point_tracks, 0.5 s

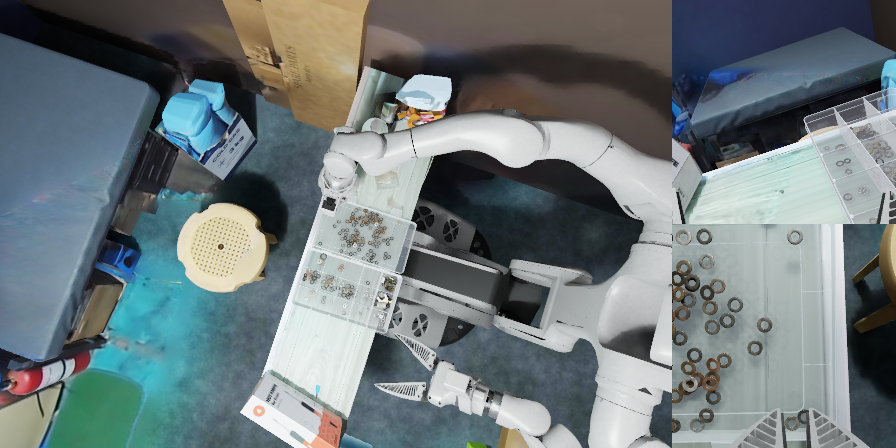R -2 -67 1249, -5 26 97, -95 -31 3, 14. L 131 339 1091, -88 -26 41, 42 -82 38, 119. Camera 1278, 0 -10 -99
0: (337.8, 186.1, 1.133)
1: (341.0, 202.2, 1.248)
2: (329.8, 198.5, 1.249)
10: (435.8, 379.9, 1.042)
11: (399.1, 334.8, 1.117)
12: (378.2, 387.6, 1.064)

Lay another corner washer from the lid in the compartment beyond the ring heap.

0: (338.3, 186.3, 1.137)
1: (342.1, 202.0, 1.252)
2: (330.4, 198.3, 1.253)
